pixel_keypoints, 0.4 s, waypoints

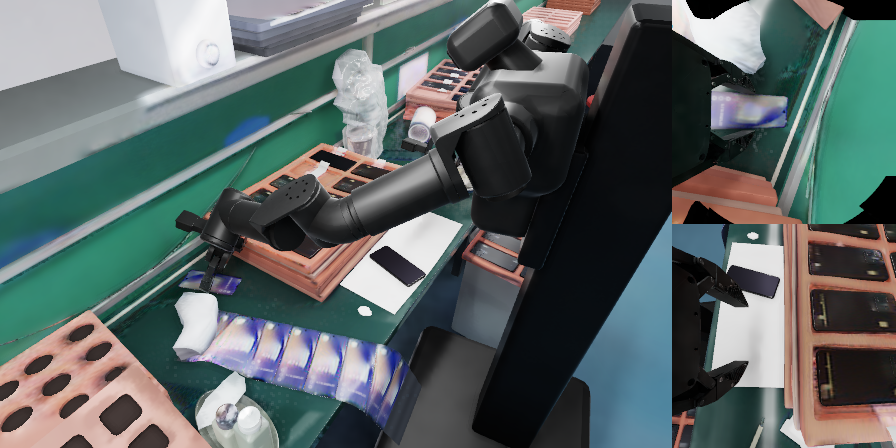R 262 -40 1284, -23 82 52, 55 -33 76, 96. L -342 155 1152, -39 67 63, 21 -60 77, 74. Camera 839, 0 -79 -62

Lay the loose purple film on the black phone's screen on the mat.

R598429499577490502591473496 L385543499382568497368601503
